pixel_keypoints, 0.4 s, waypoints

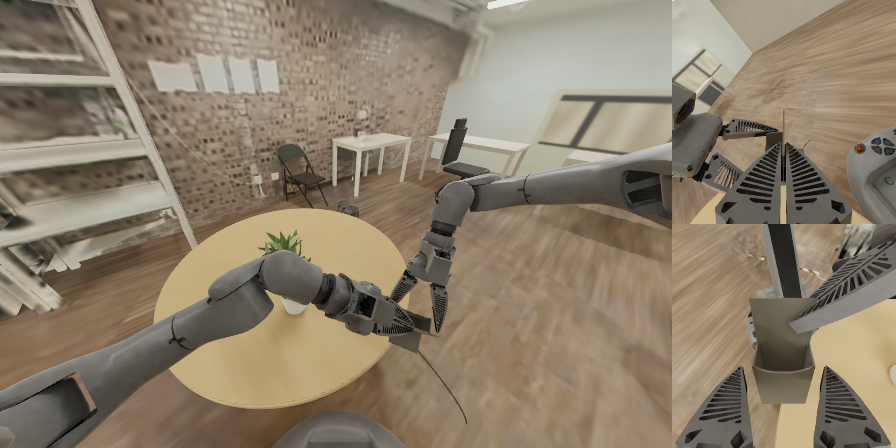R 205 253 553, -25 96 15, -93 -28 24, 119. L 166 238 481, 79 47 40, -34 87 -35, 3. Base. Camera 657, 1 -84 -54

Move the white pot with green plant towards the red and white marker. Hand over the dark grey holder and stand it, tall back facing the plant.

R599550504612628497556594515 L534628501570656504572646499
